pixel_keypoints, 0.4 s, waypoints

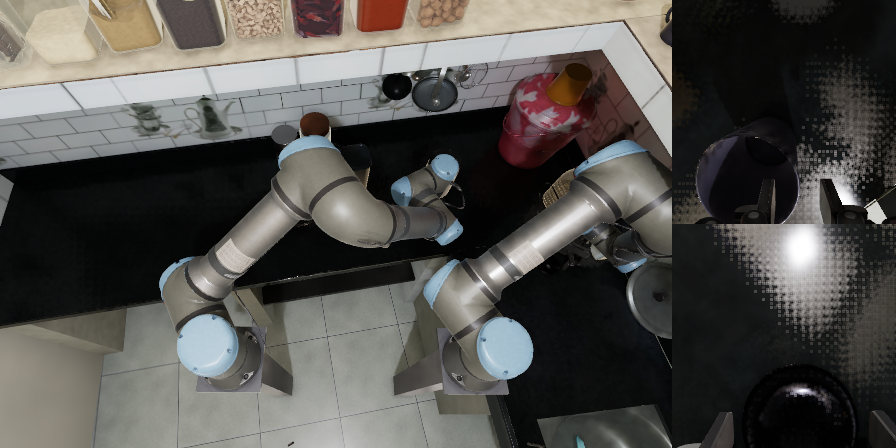R 779 140 1342, -20 71 68, -86 -45 22, 88. L 277 -31 1309, -7 41 91, 84 51 -17, 33. Camera 1276, 0 -46 -89

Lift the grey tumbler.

R743512468736558470705537470 L585468521581495520571486519
